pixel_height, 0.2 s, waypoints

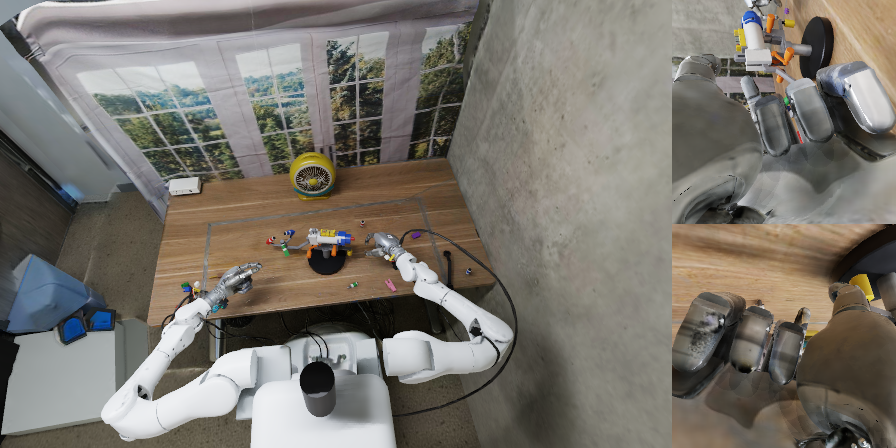R 114 1302 727, -50 86 12, -14 6 -99, 29, tips -37 -146 238, -35 -184 238, -11 -149 138, 8 -150 135, 27 -154 126. L -303 1184 577, 97 -22 15, 6 74 67, 26, tips -53 149 232, -51 183 232, -27 152 133, -6 155 129, 17 164 122. Camera 1406, -1 84 55, 100 1 0

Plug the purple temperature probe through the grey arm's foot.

R375244110503493482502t500500500i500500500r500500500 L259268222500500500503i500500500r500500500
